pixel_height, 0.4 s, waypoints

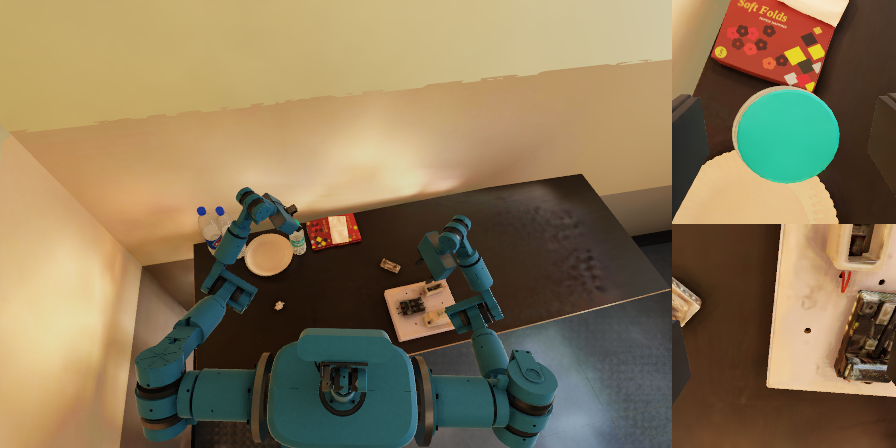R 322 1197 567, -17 98 -5, 34 1 -94, 71. L -149 1131 734, 39 88 27, 56 0 -83, 59. Camera 1344, 0 84 54, 100 0 0

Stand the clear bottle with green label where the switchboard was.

R424272147500500500501 L295224204500501501458
